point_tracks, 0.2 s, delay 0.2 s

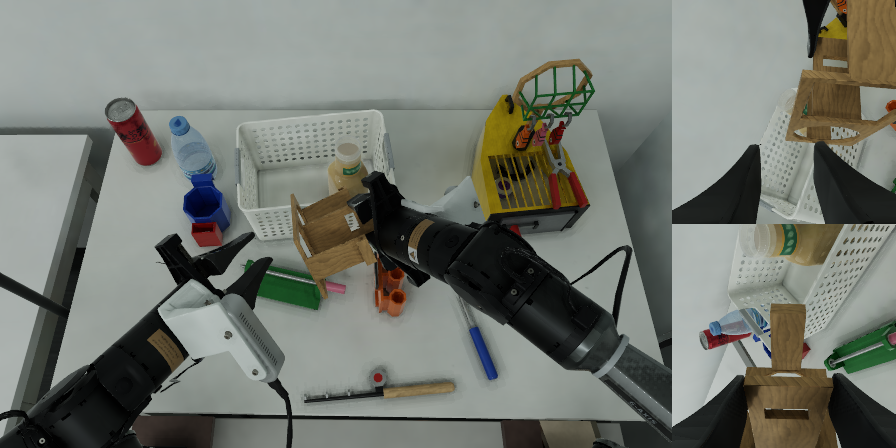R 37 -7 630, -43 -20 88, 42 82 39, 44. L -94 33 566, 54 -59 61, 48 80 35, 28. Camera 854, -3 -44 -90
0: (422.6, 241.2, 0.525)
1: (355.9, 196.9, 0.618)
2: (376.3, 239.4, 0.643)
10: (172.2, 331.3, 0.493)
11: (263.0, 270.4, 0.574)
12: (239.6, 236.7, 0.558)

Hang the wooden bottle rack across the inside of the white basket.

0: (404.8, 205.4, 0.502)
1: (342.2, 157.8, 0.592)
2: (367.0, 188.0, 0.619)
10: (138.3, 335.7, 0.508)
11: (225.0, 274.0, 0.596)
12: (195.3, 244.9, 0.587)
